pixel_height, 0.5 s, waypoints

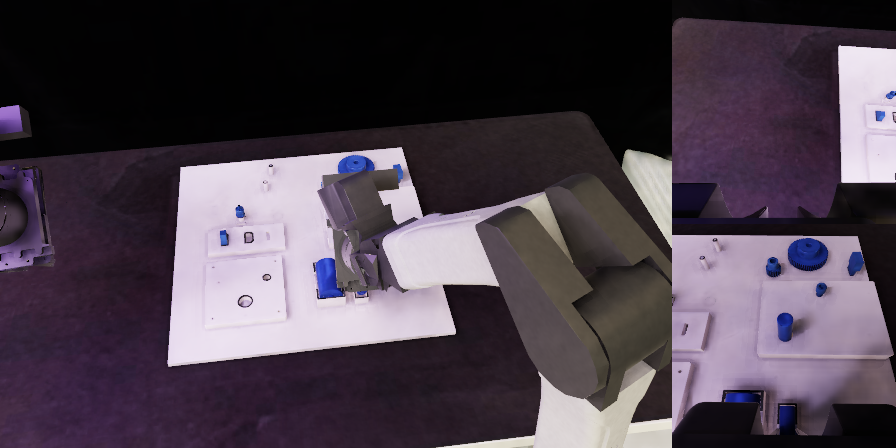R 24 695 540, -9 71 70, 99 0 12, 11. L -340 538 443, -14 77 62, 98 0 21, 25. Camera 731, -1 73 68, 100 1 0

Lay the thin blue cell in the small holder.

R358282028499499500489 L036263192500500500499
